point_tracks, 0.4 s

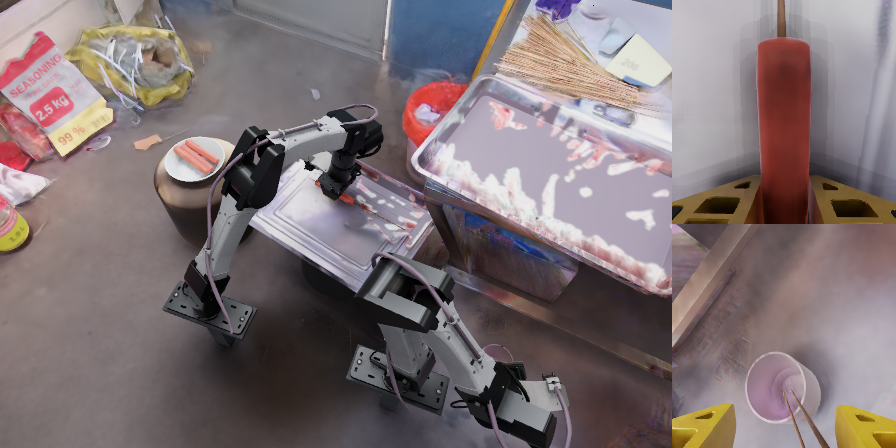R 381 326 920, 64 2 77, 19 97 -17, 39. L -2 -86 1177, -14 47 87, 56 -69 46, 17. Camera 1208, 0 -56 -83
0: (501.4, 400.4, 0.827)
1: (518.4, 368.8, 0.925)
2: (525.9, 398.6, 0.915)
10: (342.2, 164.5, 1.073)
11: (339.0, 186.7, 1.186)
12: (331.1, 195.9, 1.169)

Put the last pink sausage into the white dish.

0: (504.4, 395.4, 0.804)
1: (520.7, 363.4, 0.903)
2: (527.8, 394.1, 0.893)
10: (338.9, 156.4, 1.047)
11: (335.9, 179.9, 1.160)
12: (328.7, 188.1, 1.145)
